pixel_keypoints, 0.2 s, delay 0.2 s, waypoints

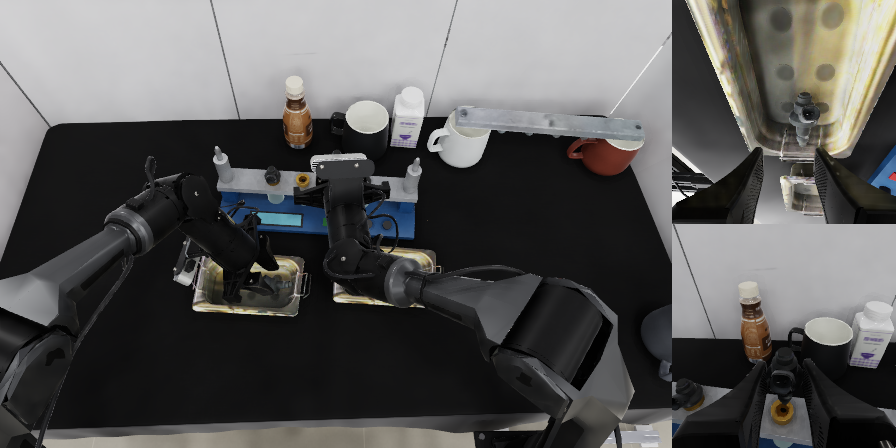R 2 -97 737, -10 -71 69, 99 -7 8, 27. L -111 87 735, 42 55 72, 12 -82 56, 38. Camera 755, 2 -49 -87

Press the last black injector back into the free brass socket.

R506488518492409514504408510 L387514507433547510427598507
